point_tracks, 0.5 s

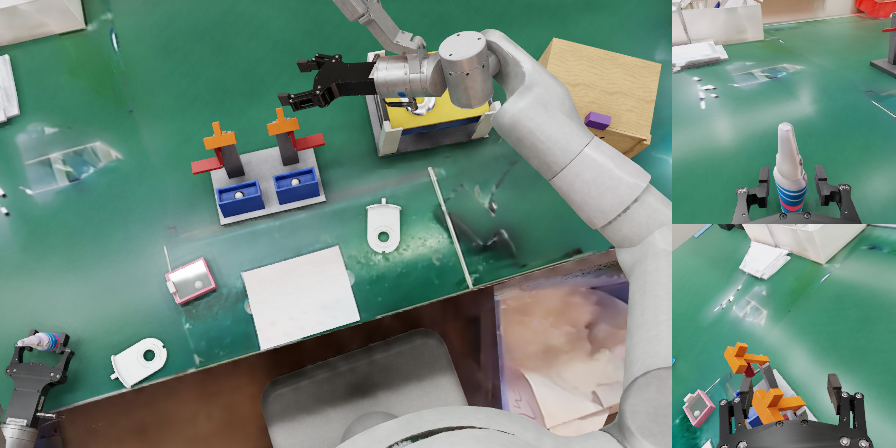R -56 -212 892, -89 -6 46, 33 -77 54, 70. L -473 193 982, 10 -88 47, 100 9 -3, 44. Camera 1036, 0 -23 -97
0: (371.9, 77.9, 0.837)
1: (286.8, 101.9, 0.868)
2: (308.9, 63.0, 0.917)
10: (22.5, 417.2, 0.927)
11: (66.6, 343.7, 0.981)
12: (28.4, 339.8, 0.983)

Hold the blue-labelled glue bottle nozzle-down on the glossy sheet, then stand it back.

0: (371.8, 77.7, 0.837)
1: (286.7, 101.7, 0.868)
2: (309.0, 62.7, 0.917)
10: (22.2, 416.7, 0.927)
11: (52.9, 341.9, 0.982)
12: (40.9, 340.6, 0.983)
